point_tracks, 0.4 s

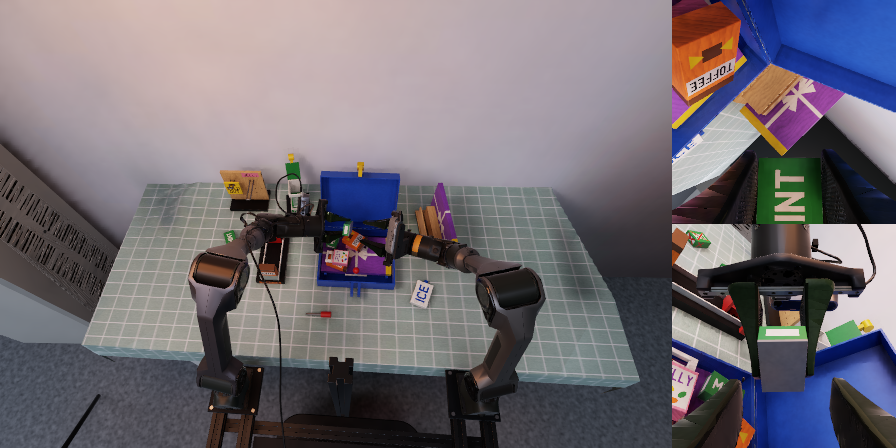R 81 22 1005, -88 -23 42, 13 -96 -26, 45. L 22 6 1046, 90 -1 43, 11 -97 -24, 32. Camera 1053, -2 -50 -86
0: (410.3, 243.7, 0.955)
1: (364.9, 244.1, 1.013)
2: (368.5, 220.5, 0.996)
10: (303.2, 226.5, 0.994)
11: (345.1, 216.9, 1.040)
12: (343.0, 235.0, 1.052)

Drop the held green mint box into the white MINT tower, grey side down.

0: (411.4, 245.2, 0.951)
1: (365.8, 245.7, 1.009)
2: (369.4, 221.8, 0.992)
10: (303.2, 226.5, 0.994)
11: (345.0, 217.8, 1.041)
12: (343.1, 234.2, 1.052)
